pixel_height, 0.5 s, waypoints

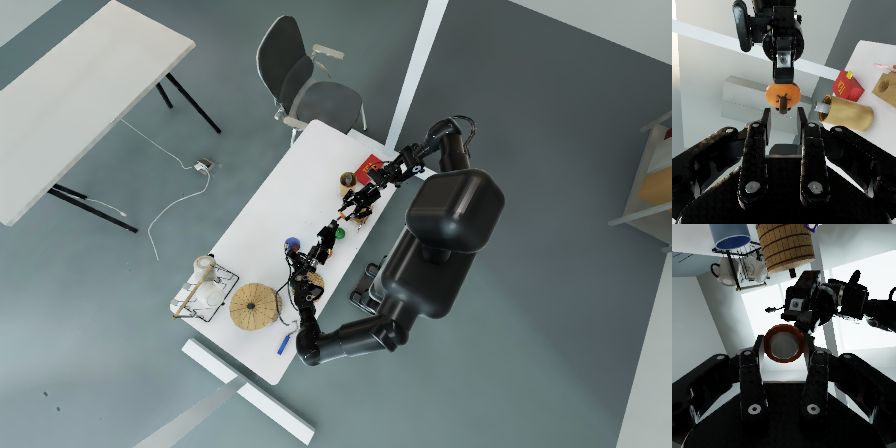R 32 1019 356, -78 12 -62, 58 -25 -78, 43. L -3 1024 316, 46 1 89, 24 96 -13, 30. Camera 1297, 0 95 30, 100 0 0

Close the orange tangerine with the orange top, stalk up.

R344215277500500500495 L337220274500500500501
